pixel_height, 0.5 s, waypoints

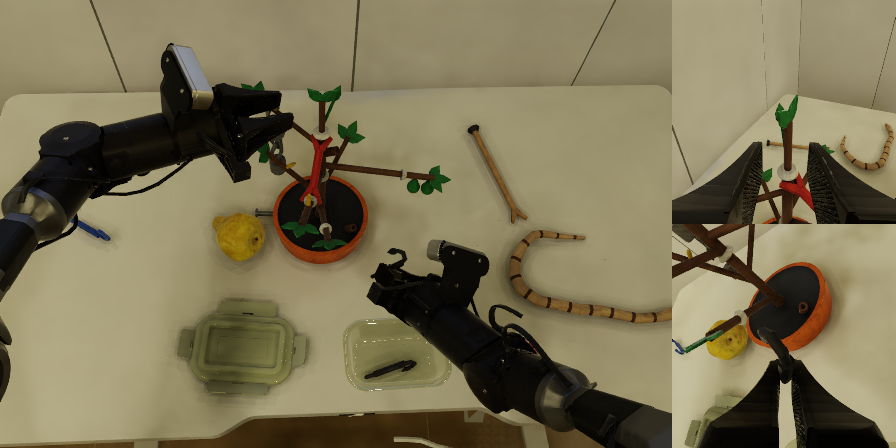R 88 729 348, -46 50 73, 81 58 11, 7. L -52 553 469, 89 15 44, 44 1 -90, 29. Camera 855, 2 86 50, 100 -3 0

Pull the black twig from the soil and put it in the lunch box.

R395311121423552540494 L277117293497500501501
